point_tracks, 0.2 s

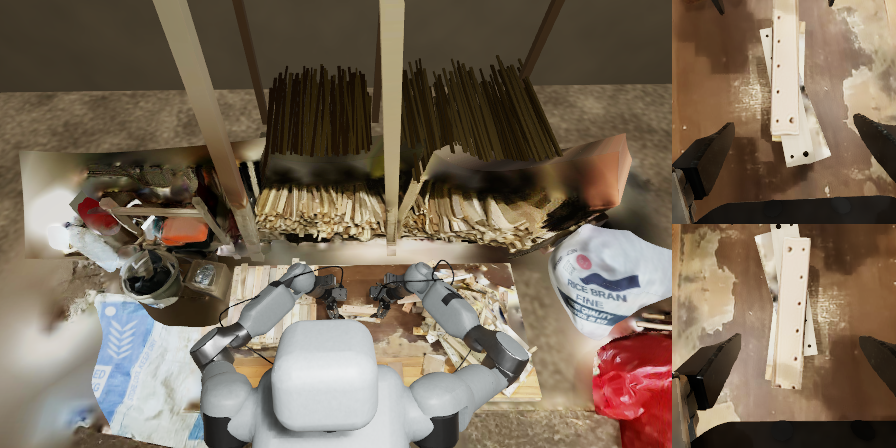R 135 317 1497, -45 46 77, 4 -85 53, 92. L 33 324 1501, 49 49 72, -4 84 -54, 92. Camera 1542, -3 -54 -84
0: (387.7, 295.8, 1.405)
1: (370.9, 319.8, 1.467)
2: (370.5, 292.1, 1.527)
10: (329.0, 296.3, 1.414)
11: (344.1, 321.2, 1.471)
12: (344.8, 293.7, 1.532)

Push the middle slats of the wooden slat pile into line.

0: (387.8, 295.9, 1.406)
1: (371.1, 319.9, 1.468)
2: (370.6, 292.4, 1.527)
10: (328.9, 295.8, 1.414)
11: (344.2, 320.5, 1.471)
12: (344.7, 293.2, 1.531)
